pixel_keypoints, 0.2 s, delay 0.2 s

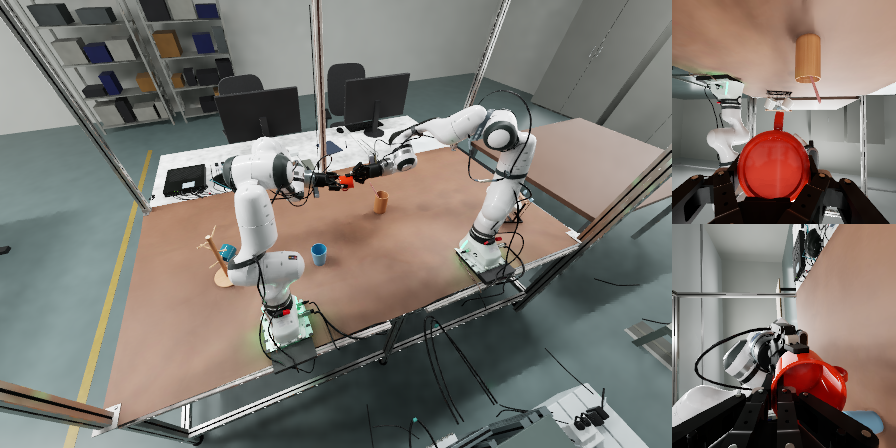R 60 -247 1308, -97 22 0, 15 68 71, 8. L 51 -221 1331, 96 3 26, -17 -70 70, 72. Camera 1093, 0 -71 -71

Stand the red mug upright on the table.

R534422499511428503512431495 L487435498508429503511446494
